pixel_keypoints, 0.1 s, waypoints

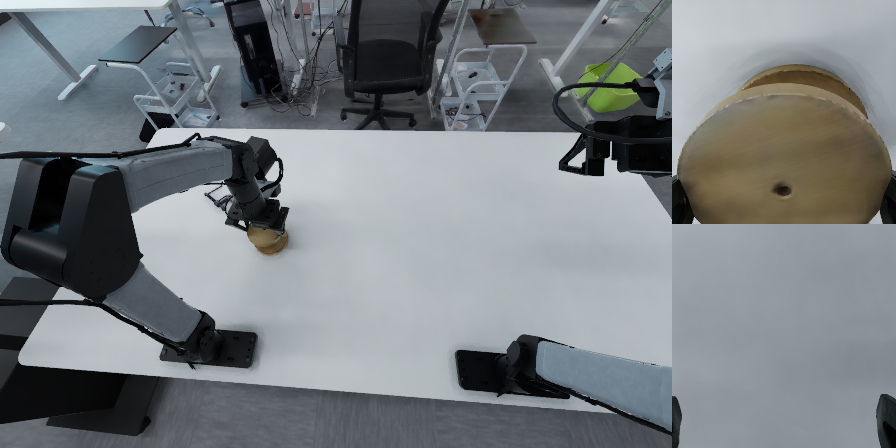R 399 -90 384, 7 3 100, 100 6 -7, 98. L -183 13 654, 2 55 83, 99 12 -11, 90. Camera 620, -4 -50 -86

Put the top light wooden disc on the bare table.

R868366499 L456459430482513437448494454
